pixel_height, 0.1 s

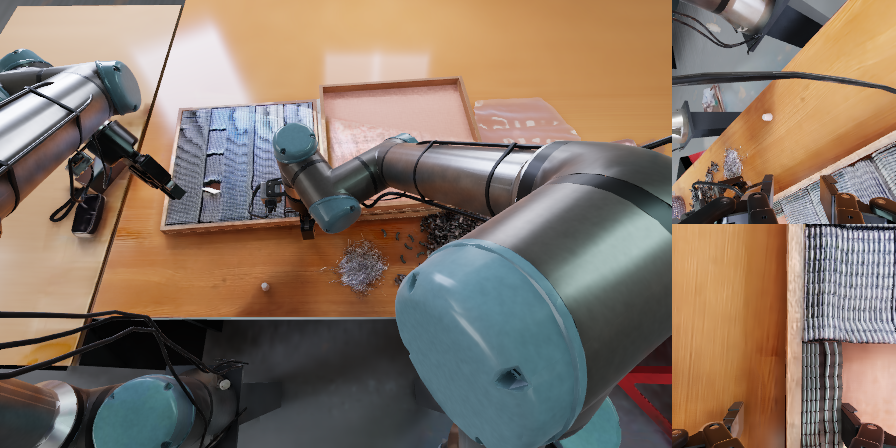R -78 773 363, 0 100 0, -7 0 100, 76. L -345 620 356, 60 71 -36, -61 70 36, 42. Camera 787, -1 91 42, 100 2 0

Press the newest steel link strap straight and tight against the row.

R308215043500500500512 L176193167500500500499
